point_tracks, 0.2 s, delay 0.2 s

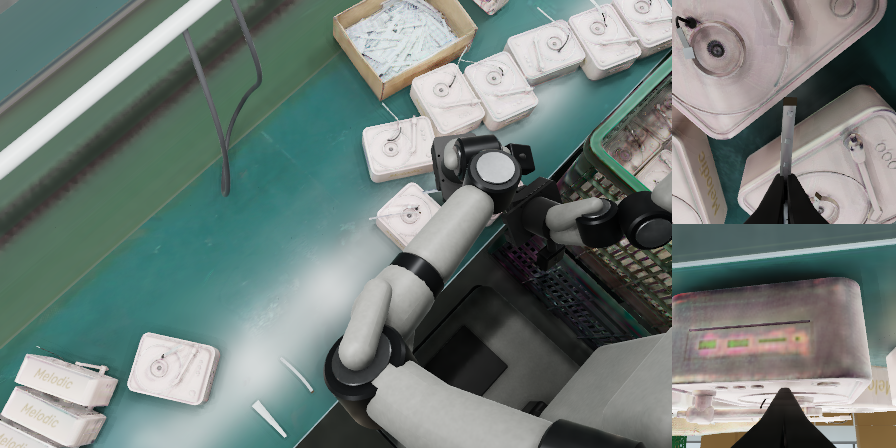R 277 -43 988, -40 -31 86, -80 57 -17, 0. L 187 -61 952, 2 29 96, 11 95 -29, 2. Camera 992, -1 -29 -96
0: (550.1, 220.2, 0.884)
1: (503.7, 195.1, 0.989)
2: (494.7, 201.7, 0.986)
10: (463.9, 158.0, 0.837)
11: (451.2, 193.1, 0.949)
12: (449.0, 180.7, 0.955)

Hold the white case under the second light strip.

0: (550.6, 221.4, 0.885)
1: (504.6, 197.1, 0.991)
2: (495.7, 203.8, 0.988)
10: (479.2, 135.9, 0.852)
11: (464.6, 172.4, 0.964)
12: (461.9, 161.4, 0.970)
